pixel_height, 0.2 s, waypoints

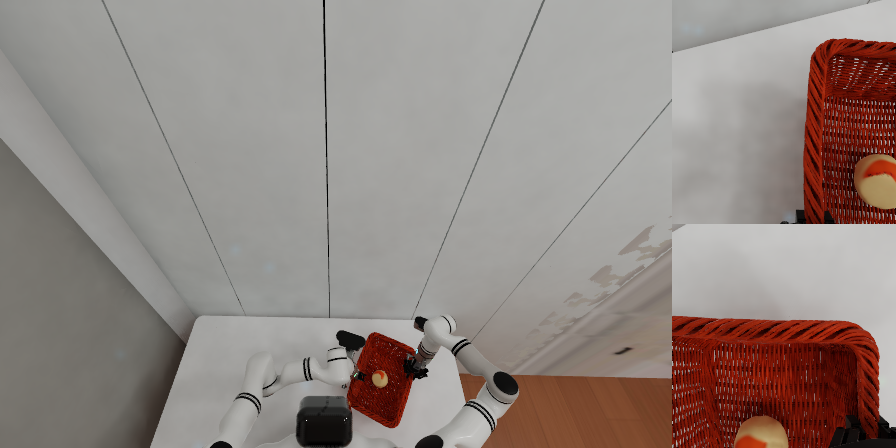R 284 1187 354, -12 98 -13, 91 6 -40, 15. L 79 1186 353, 17 97 15, 91 -9 -40, 16. Camera 1320, 1 73 69, 100 -1 0

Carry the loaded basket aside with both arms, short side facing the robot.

R416365119500468499485 L367383119501468501484
